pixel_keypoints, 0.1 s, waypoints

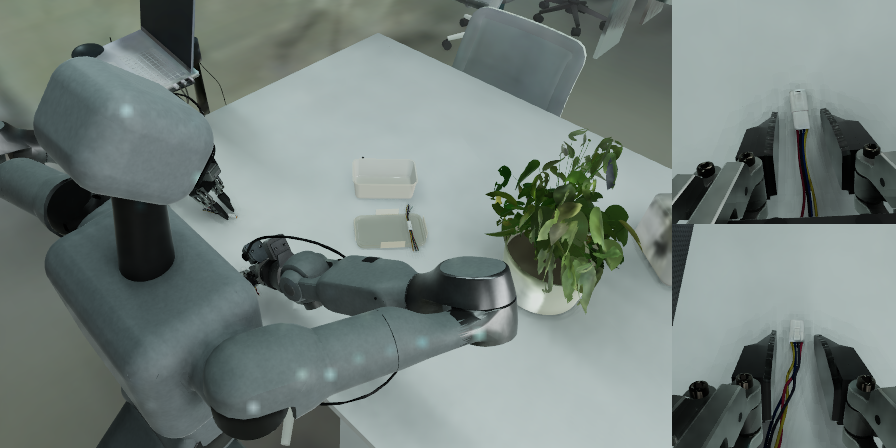R -210 113 1266, -49 6 87, 75 -47 46, 26. L -281 -30 1402, 54 71 45, -36 68 -64, 25. Camera 999, 0 -70 -72

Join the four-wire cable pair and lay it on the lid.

R431572501408575505415568496 L363433501391488507395481495
